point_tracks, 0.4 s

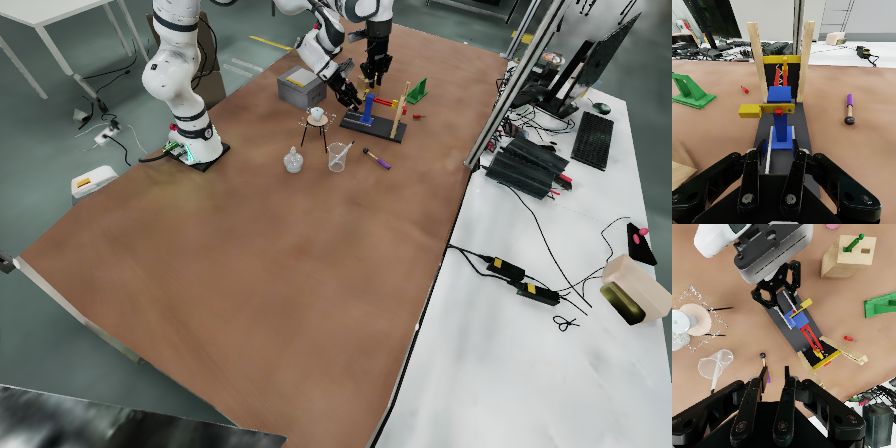R 152 -541 1150, 4 61 79, 81 -48 33, 30. L 98 -538 1362, 70 60 39, -34 75 -56, 45. Camera 876, 7 -58 -81
0: (377.5, 50.1, 1.055)
1: (370.4, 85.6, 1.142)
2: (380.4, 81.4, 1.158)
10: (339.4, 85.2, 1.315)
11: (355.4, 109.7, 1.343)
12: (359.7, 102.1, 1.380)

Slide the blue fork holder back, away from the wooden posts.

0: (381.7, 51.4, 1.105)
1: (376.8, 86.0, 1.188)
2: (383.1, 80.5, 1.212)
10: (339.6, 85.7, 1.314)
11: (356.1, 109.8, 1.341)
12: (360.4, 102.1, 1.378)
